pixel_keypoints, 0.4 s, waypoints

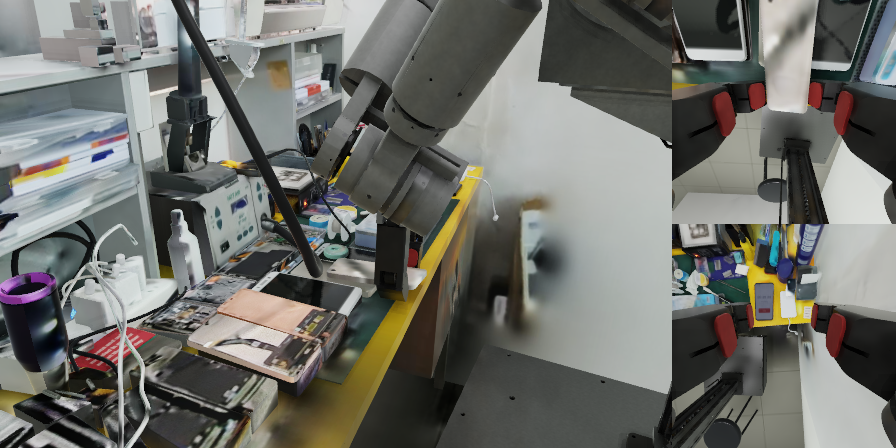R 338 -353 1250, -29 82 49, 45 -33 83, 106. L 100 93 850, 0 92 39, 37 -37 85, 48. Camera 438, 0 -92 -39

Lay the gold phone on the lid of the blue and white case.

L576472487577568483567594493
